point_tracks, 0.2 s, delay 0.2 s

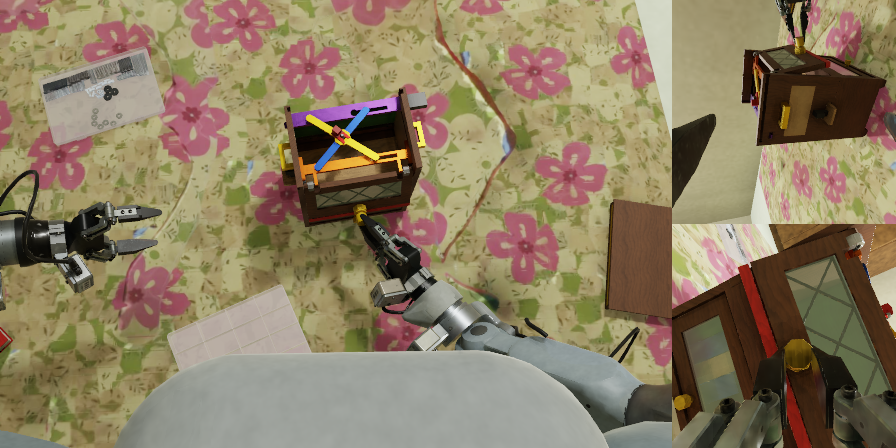R 47 -3 1069, -63 -72 29, 23 -54 -81, 17. L -261 6 936, 92 -10 37, -29 44 85, 101. Camera 1200, 0 -26 -97
0: (410.7, 275.0, 1.034)
1: (360.7, 228.0, 1.085)
2: (366.7, 216.1, 1.054)
10: (71.9, 237.1, 0.891)
11: (157.1, 244.8, 0.987)
12: (161.8, 209.3, 0.884)

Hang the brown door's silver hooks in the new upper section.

0: (408.8, 271.3, 1.062)
1: (361.6, 219.7, 1.092)
2: (365.0, 214.8, 1.074)
10: (71.9, 236.8, 0.891)
11: (157.1, 244.8, 0.987)
12: (161.8, 208.9, 0.884)
